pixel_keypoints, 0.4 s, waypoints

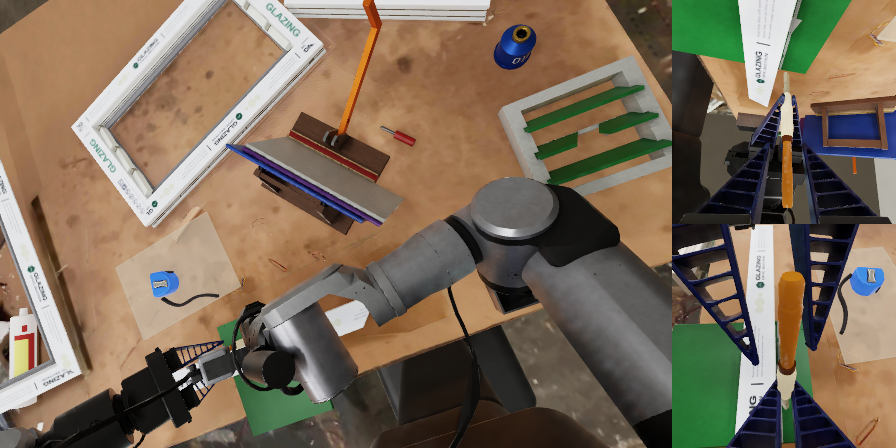R -161 215 628, -50 32 80, -37 -92 13, 12. L -194 223 576, 76 -35 55, -55 -79 26, 34. Camera 692, -22 -8 -97

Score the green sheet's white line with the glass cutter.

R437666500417679501413663499 L321752505386666504401710502
